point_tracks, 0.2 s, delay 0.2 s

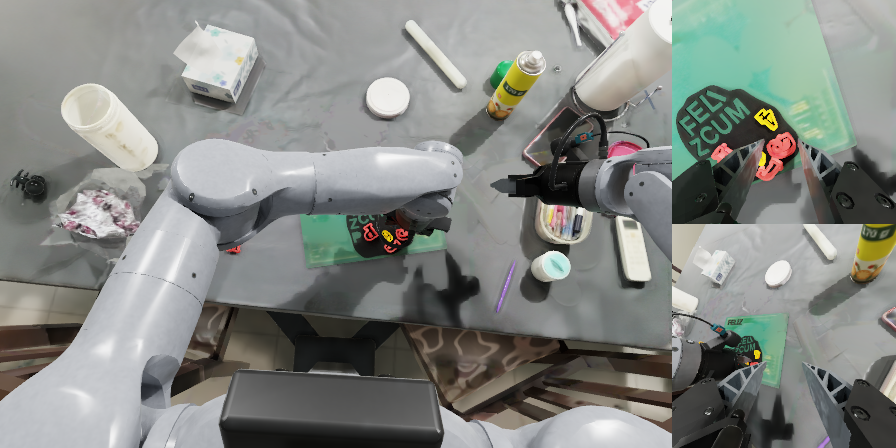R 303 -71 714, -47 -9 88, 88 -12 46, 42. L 144 16 833, -1 31 95, 96 27 -8, 40. Camera 825, 0 -28 -96
0: (570.4, 184.6, 0.609)
1: (492.4, 185.6, 0.700)
2: (516.0, 183.1, 0.728)
10: (416.0, 212.6, 0.719)
11: (418.5, 235.6, 0.831)
12: (390.8, 227.8, 0.836)

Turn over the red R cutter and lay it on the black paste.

0: (570.4, 184.7, 0.609)
1: (492.3, 185.6, 0.700)
2: (516.1, 183.1, 0.728)
10: (398.7, 208.8, 0.687)
11: (403.6, 232.5, 0.799)
12: (375.4, 225.2, 0.804)
